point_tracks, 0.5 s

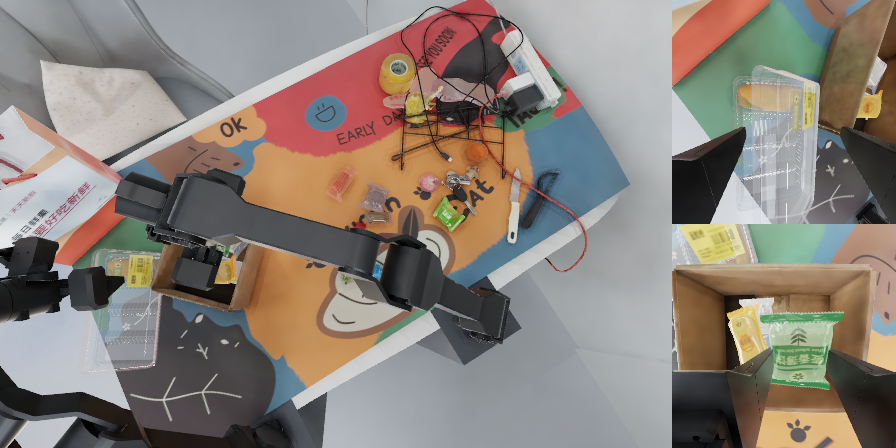R -217 17 642, -27 14 95, 24 -95 20, 43. L -409 101 624, 29 -3 96, 95 -11 -29, 86. Camera 751, 0 -22 -98
0: (209.1, 224.6, 0.528)
1: (207.7, 251.0, 0.636)
2: (218.8, 216.9, 0.649)
10: (18.7, 299.3, 0.509)
11: (121.5, 281.1, 0.608)
12: (74.7, 284.9, 0.640)

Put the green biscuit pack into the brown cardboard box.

0: (213.1, 222.3, 0.552)
1: (214.9, 248.7, 0.662)
2: (225.1, 216.9, 0.674)
10: (18.6, 299.3, 0.509)
11: (121.4, 281.2, 0.608)
12: (74.5, 284.9, 0.639)
